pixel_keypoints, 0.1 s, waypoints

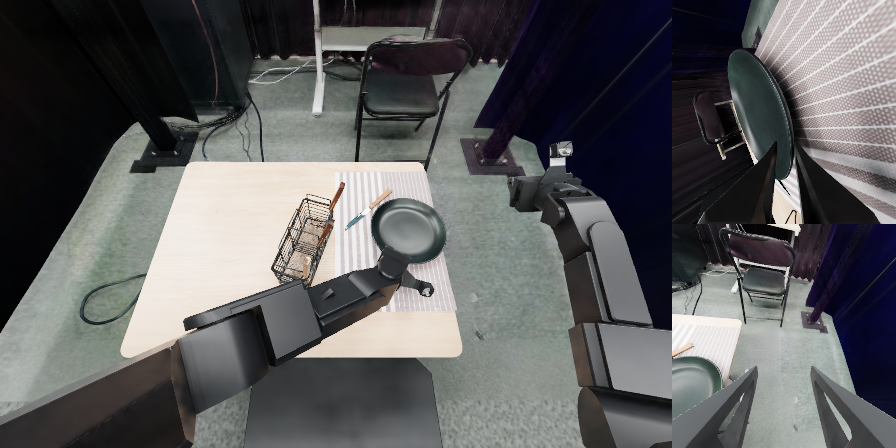R 429 -96 614, 11 -46 88, 99 -5 -15, 60. L 158 87 716, 37 -24 90, -33 87 37, 20. Base. Camera 695, 0 -50 -87

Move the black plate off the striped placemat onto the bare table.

R720469501670439499705436502 L550577501557557500561543505 B500500500
